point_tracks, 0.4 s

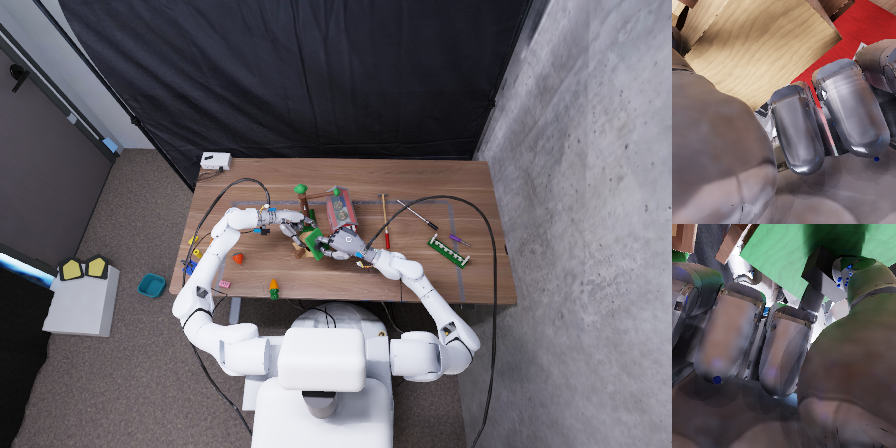R -64 83 1305, -75 8 66, 38 86 33, 11, tips -52 -152 230, -51 -171 231, -28 -145 135, -6 -146 132, 13 -153 122. L -107 60 1352, 45 82 34, 51 -56 66, 69, tips -78 128 219, -82 213 219, -37 152 123, -16 154 121, 3 162 113. Camera 1455, -2 -46 -89
0: (343.4, 245.2, 1.226)
1: (317.2, 242.9, 1.300)
2: (320.5, 250.0, 1.310)
3: (-0.052, -0.152, 0.230)
4: (-0.051, -0.171, 0.231)
5: (-0.028, -0.145, 0.135)
6: (-0.006, -0.146, 0.132)
7: (0.013, -0.153, 0.122)
10: (292.7, 213.6, 1.311)
11: (314.6, 232.9, 1.382)
12: (301.5, 246.5, 1.323)
13: (-0.078, 0.128, 0.219)
14: (-0.082, 0.213, 0.219)
15: (-0.037, 0.152, 0.123)
16: (-0.016, 0.154, 0.121)
17: (0.003, 0.162, 0.113)

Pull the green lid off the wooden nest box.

0: (337.5, 252.7, 1.199)
1: (311.4, 251.5, 1.274)
2: (313.6, 256.1, 1.280)
10: (292.9, 213.4, 1.311)
11: (311.7, 236.0, 1.367)
12: (305.0, 243.0, 1.337)
14: (-0.081, 0.212, 0.219)
